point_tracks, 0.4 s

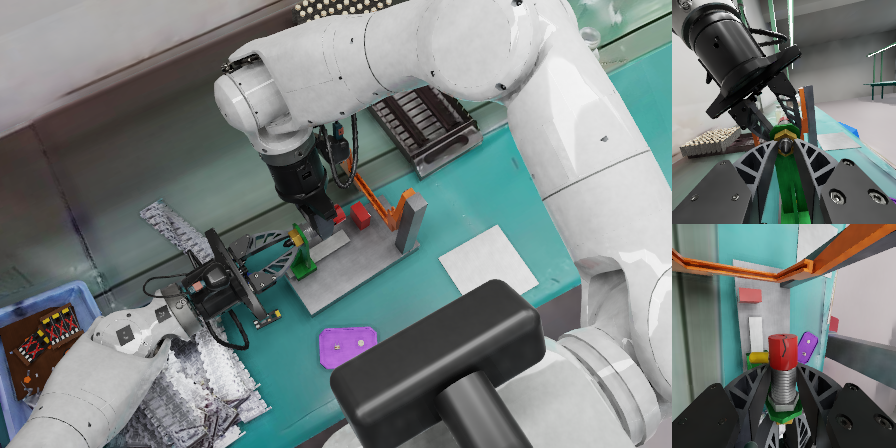R -30 7 980, 25 66 71, 50 54 -68, 24. L -66 27 972, 83 -52 19, 55 82 -17, 25. Camera 1071, 0 -36 -93
0: (291.1, 169.6, 0.895)
1: (308.2, 220.7, 0.995)
2: (322.7, 237.1, 0.966)
10: (217.9, 287.6, 0.949)
11: (298.4, 255.5, 0.968)
12: (281.7, 230.0, 0.975)

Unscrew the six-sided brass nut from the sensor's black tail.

0: (291.0, 169.5, 0.895)
1: (312.1, 225.0, 0.987)
2: (318.7, 232.5, 0.974)
10: (217.9, 287.5, 0.949)
11: (297.2, 253.7, 0.969)
12: (282.8, 231.7, 0.975)
